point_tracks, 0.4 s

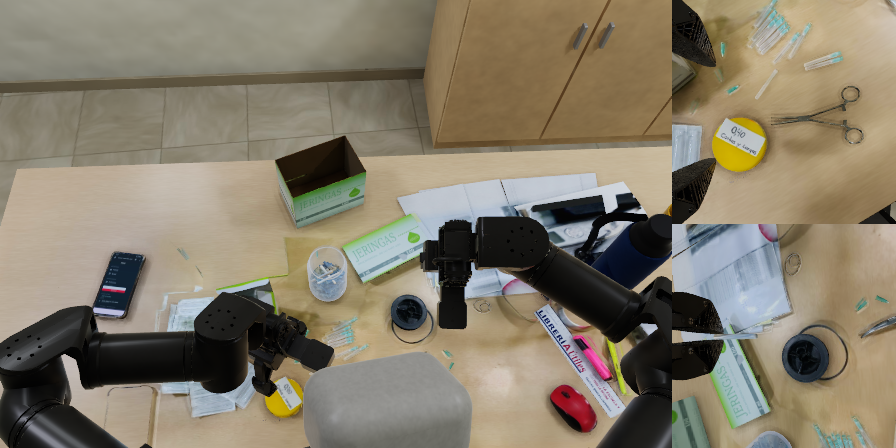R 201 83 1141, 1 17 99, -100 -3 2, 5. L -97 289 1120, 14 53 83, -46 78 -42, 92. Camera 1196, -1 -49 -87
0: (444.1, 258.1, 1.023)
1: (439.7, 264.7, 1.141)
2: (427.8, 264.3, 1.141)
10: (274.4, 346.3, 1.020)
11: (274.0, 392.5, 1.096)
12: (301.7, 342.9, 1.143)

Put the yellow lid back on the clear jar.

0: (416.6, 252.8, 1.022)
1: (414.0, 258.9, 1.140)
2: (404.2, 258.6, 1.141)
10: (276.3, 359.4, 1.020)
11: (273.6, 403.7, 1.097)
12: (299.6, 353.2, 1.146)
